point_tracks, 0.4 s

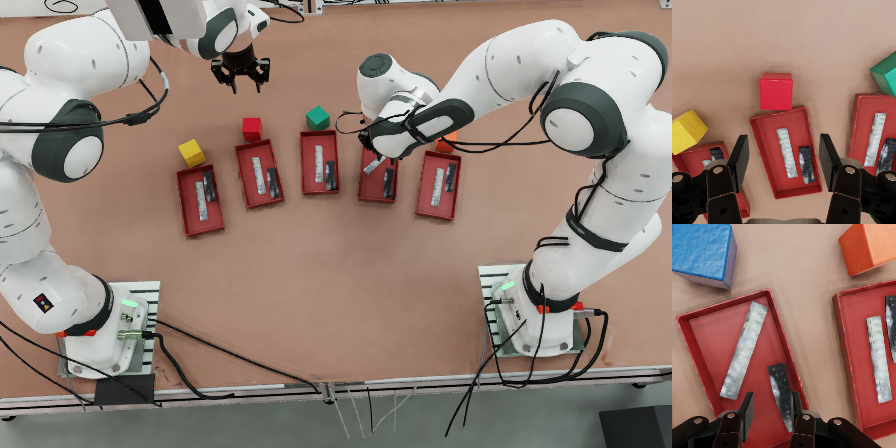R 134 -174 1311, 16 42 89, 89 33 -31, 36. L -228 -345 1259, 0 40 92, 100 -3 1, 58. Camera 1214, 0 -40 -92
0: (383.3, 131.9, 1.204)
1: (376.9, 155.5, 1.320)
2: (396.3, 161.4, 1.303)
10: (238.2, 55.2, 1.148)
11: (262.0, 88.3, 1.259)
12: (231.5, 89.1, 1.258)

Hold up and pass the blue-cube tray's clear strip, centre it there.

0: (391.8, 116.0, 1.231)
1: (380.4, 137.2, 1.349)
2: (396.0, 149.0, 1.332)
